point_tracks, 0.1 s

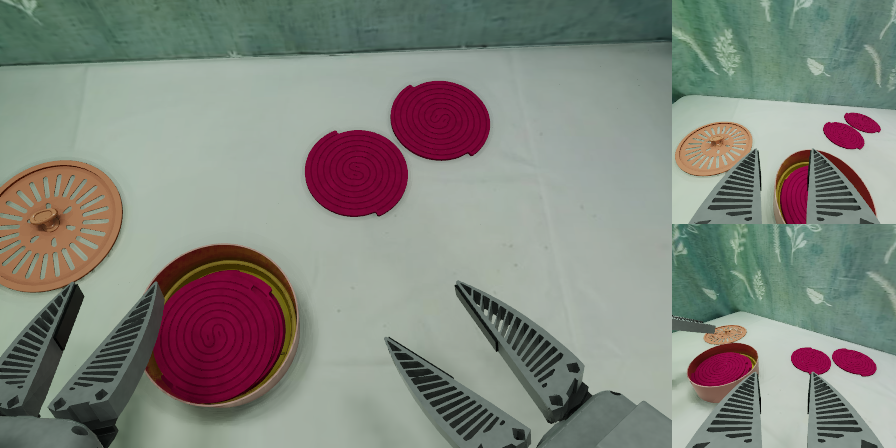R 79 82 406, -54 -50 68, 80 -56 23, 64. L -187 65 423, 10 -61 79, 99 -2 -14, 64. Camera 538, -1 -40 -92
0: (561.9, 445.8, 0.324)
1: (394.3, 359.1, 0.396)
2: (474.3, 295.2, 0.415)
10: (26.7, 438.0, 0.329)
11: (158.2, 302.8, 0.417)
12: (64.6, 302.3, 0.430)

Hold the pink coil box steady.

0: (478.3, 410.5, 0.343)
1: (329.6, 349.6, 0.412)
2: (385.0, 289.5, 0.431)
10: (34.1, 423.9, 0.343)
11: (154.1, 302.4, 0.436)
12: (79.9, 298.0, 0.444)
